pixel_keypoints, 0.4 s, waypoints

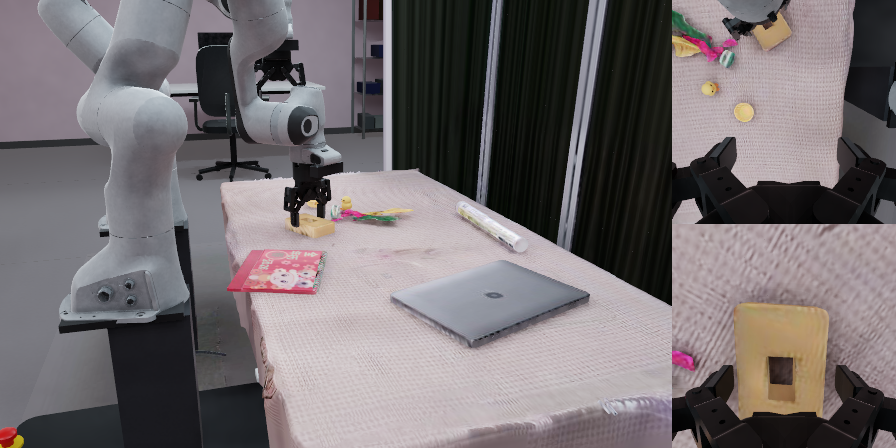R -70 -10 1438, 0 95 31, -67 23 -70, 85. L -154 -325 1495, 0 95 32, -97 8 -22, 85. Camera 470, 0 -95 -31

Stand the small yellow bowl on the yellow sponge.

R473380463488446465458459463 L456292533440360533473359530
